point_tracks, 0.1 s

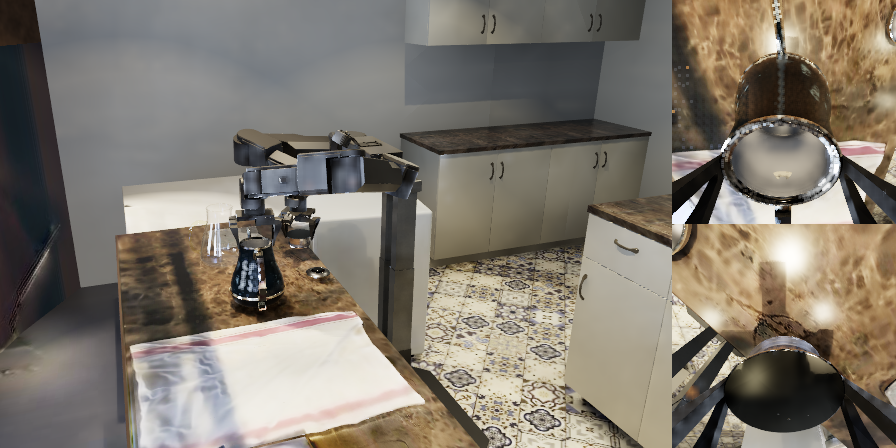R -125 38 2033, 0 93 36, -96 -10 27, 89. L -224 53 1687, -1 95 32, 97 -7 22, 93. Base. Camera 811, 0 -94 -34
0: (298.1, 201.5, 1.990)
1: (314.3, 237.0, 2.018)
2: (283.8, 233.5, 2.048)
10: (254.3, 201.8, 1.648)
11: (276.0, 241.4, 1.699)
12: (235.4, 244.4, 1.674)
base: (0.000, 0.000, 0.000)

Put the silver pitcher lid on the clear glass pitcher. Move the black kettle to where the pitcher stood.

0: (296.8, 194.2, 1.981)
1: (307.4, 229.4, 2.013)
2: (288.3, 227.2, 2.034)
10: (255.8, 200.9, 1.643)
11: (268.9, 241.9, 1.688)
12: (242.9, 242.3, 1.677)
